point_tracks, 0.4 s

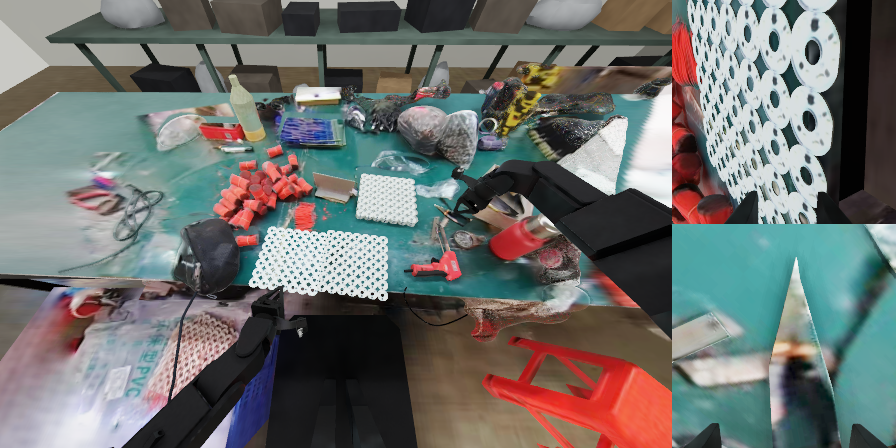R 429 -61 643, -11 39 92, 71 -61 34, 52. L -163 199 544, 12 -45 88, -7 88 46, 24. Base. Camera 598, 0 -50 -86
0: (491.8, 186.2, 0.533)
1: (456.1, 212.4, 0.631)
2: (466.2, 200.1, 0.656)
10: (260.1, 332.7, 0.438)
11: (280.3, 298.1, 0.554)
12: (279.3, 287.1, 0.534)
base: (0.000, 0.000, 0.000)

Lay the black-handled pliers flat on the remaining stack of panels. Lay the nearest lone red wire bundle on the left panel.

0: (491.6, 186.1, 0.533)
1: (455.8, 212.5, 0.631)
2: (466.2, 200.0, 0.656)
10: (259.5, 333.1, 0.437)
11: (279.9, 298.4, 0.553)
12: (278.9, 287.3, 0.532)
